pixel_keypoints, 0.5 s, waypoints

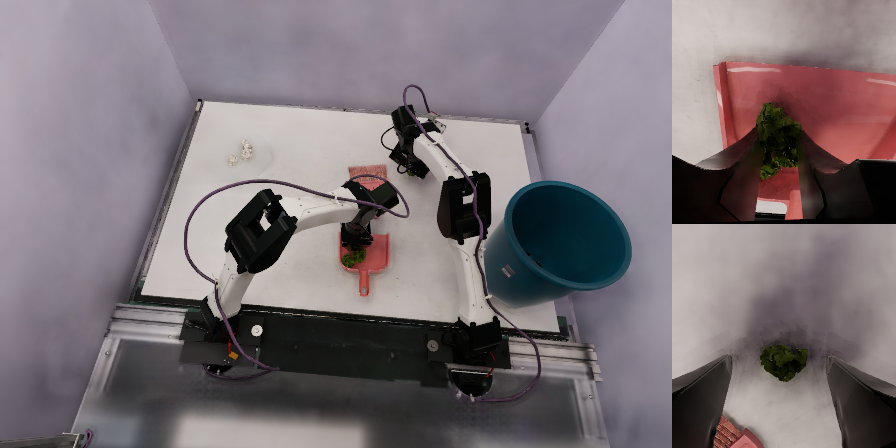R 237 -177 1134, 35 2 94, 76 58 -30, 73. L 51 60 1008, -2 26 96, 100 -5 4, 24. Camera 947, 1 -46 -89

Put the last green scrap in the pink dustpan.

R569405501566407498584425504 L521517500525532500511533500
